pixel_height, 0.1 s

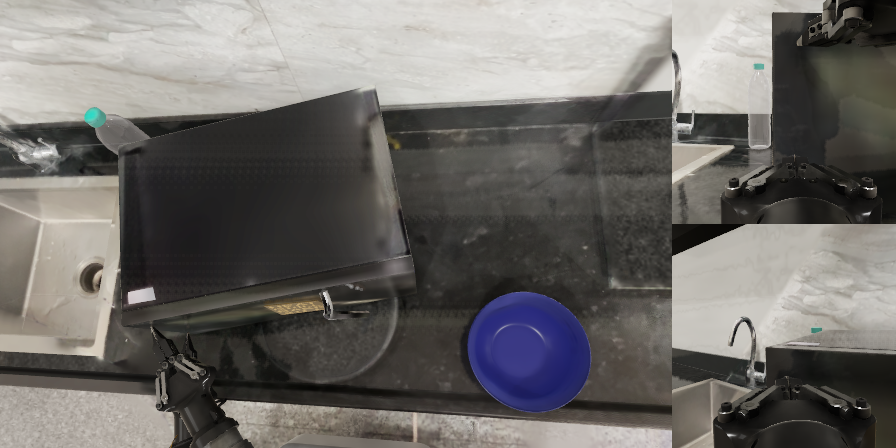R -401 674 41, -59 0 81, 81 0 59, 0. L -409 802 36, -11 0 99, 99 0 11, 0. Camera 885, -17 95 27, 98 17 0

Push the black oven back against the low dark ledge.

R154330211500500500500 L188336080500500500500
